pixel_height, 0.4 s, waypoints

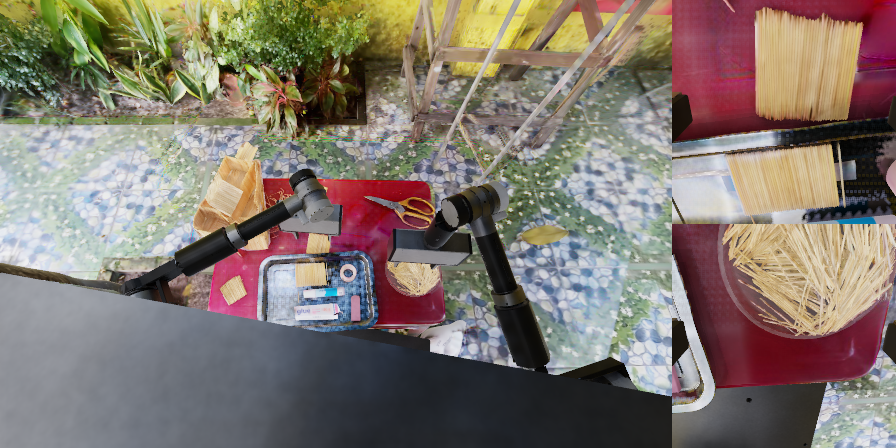R 189 748 227, 1 100 0, 100 -1 -7, 82. L -64 812 325, 0 100 1, 100 0 -8, 82. Base. Head 10 66. Camera 880, 0 91 41, 100 0 0

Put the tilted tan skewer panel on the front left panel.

R414265132500500500500 L318238044499504501500 B500500499
